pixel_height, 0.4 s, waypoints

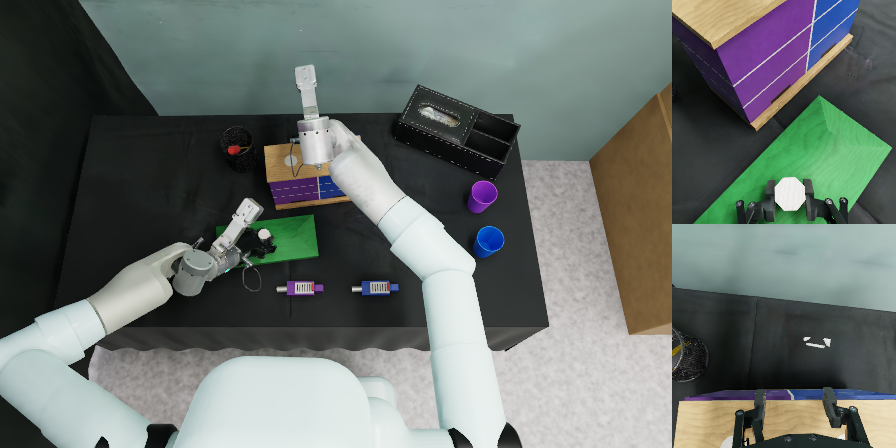R -61 990 621, -7 82 57, 99 0 13, 55. L -183 1121 415, 43 71 56, 80 0 -61, 26. Camera 1177, -1 93 37, 100 1 0

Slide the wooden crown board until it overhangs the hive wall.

R312132183500500500501 L264237056500500500474
